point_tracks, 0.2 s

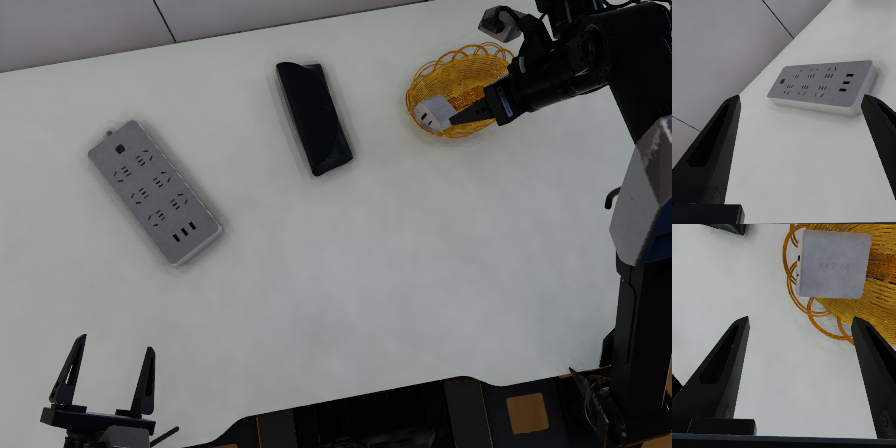R 178 -151 791, -62 16 77, 65 -45 61, 64. L -247 146 669, 13 -94 30, 76 29 58, 76. Camera 857, 0 -20 -98
0: (551.5, 78.8, 0.698)
1: (453.5, 121.2, 0.765)
2: (486.3, 100.1, 0.816)
10: (87.7, 468.7, 0.632)
11: (155.3, 361.0, 0.696)
12: (71.7, 346.8, 0.641)

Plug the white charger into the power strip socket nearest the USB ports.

0: (550.4, 72.5, 0.729)
1: (455.5, 113.8, 0.793)
2: (487.4, 98.0, 0.847)
10: (87.6, 468.5, 0.632)
11: (154.9, 360.8, 0.696)
12: (71.9, 346.7, 0.641)
